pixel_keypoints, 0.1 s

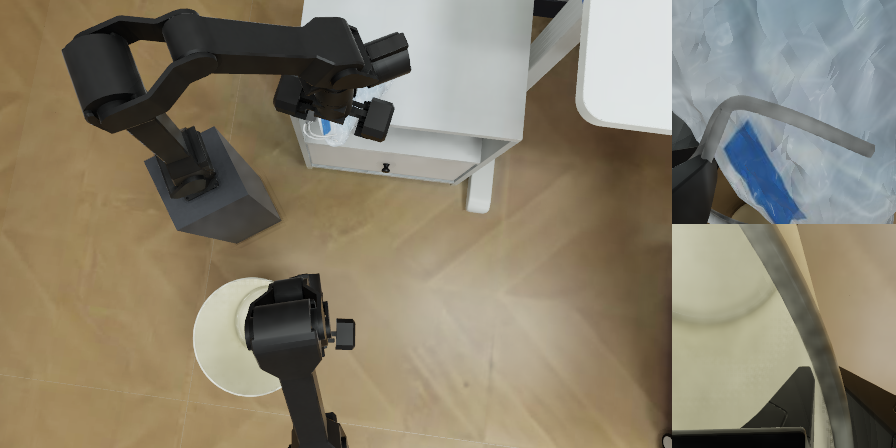R -62 243 942, -10 28 96, 99 5 9, 4. L -4 -178 757, -1 11 99, 95 30 -2, 63. Camera 749, -1 -10 -100

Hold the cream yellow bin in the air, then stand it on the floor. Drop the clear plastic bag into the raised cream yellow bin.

R477663488469666489477666489 L498304484509351487486341486
